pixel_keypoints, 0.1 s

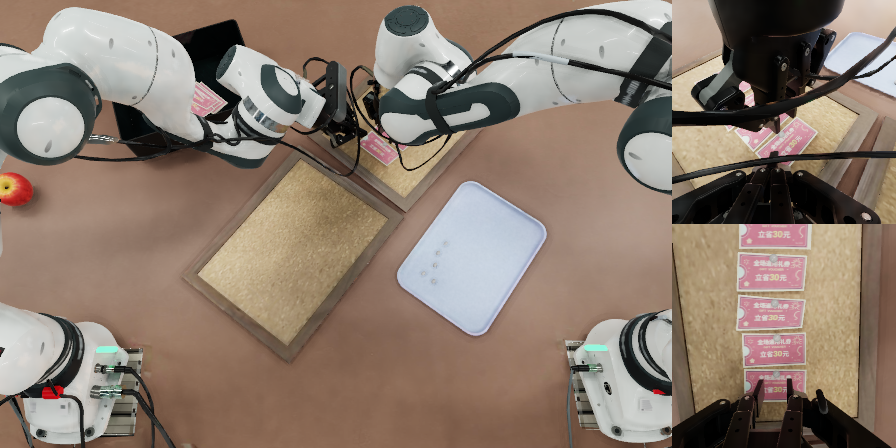R 114 -200 1114, 2 34 94, 73 64 -24, 29. L 56 -204 1125, 72 24 65, -1 94 -34, 0. Camera 1038, -1 -34 -94

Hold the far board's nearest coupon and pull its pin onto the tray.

R556324507544360505558377507 L486336506526375505526359507
